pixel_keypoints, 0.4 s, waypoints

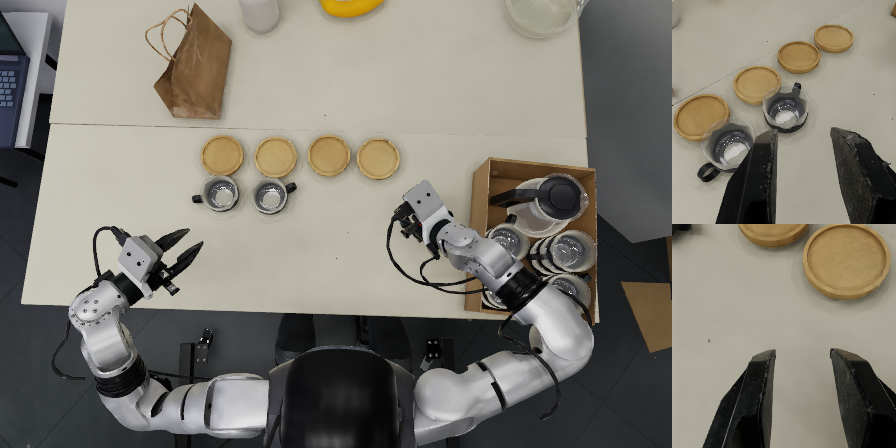R 129 -28 803, -44 -39 81, 79 -60 14, 26. L -237 26 693, 61 -58 54, 75 65 -14, 26. Camera 896, -1 -18 -98

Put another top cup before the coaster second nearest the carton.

R702552439645504449670487447 L292597500367539500345509501
